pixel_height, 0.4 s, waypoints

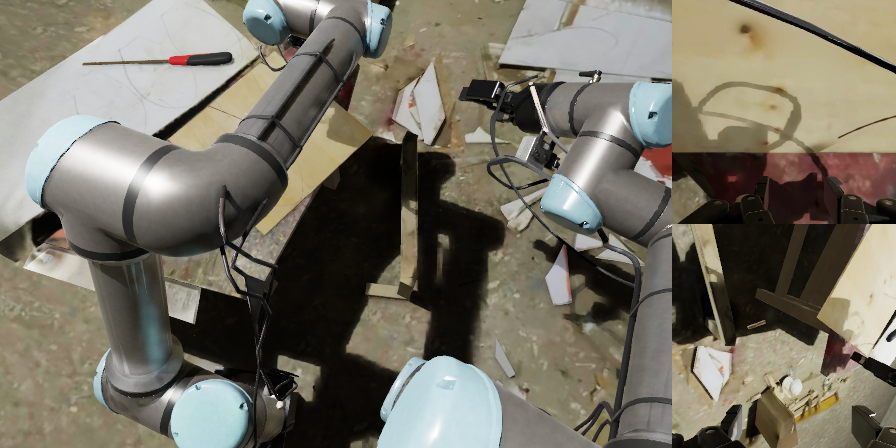R 202 720 466, -46 70 54, -79 -60 10, 88. L -93 840 657, 0 100 0, -70 0 71, 50. Camera 1333, -6 94 33, 100 7 0

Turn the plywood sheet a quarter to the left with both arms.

R380136494480493551500 L319065493500500500501
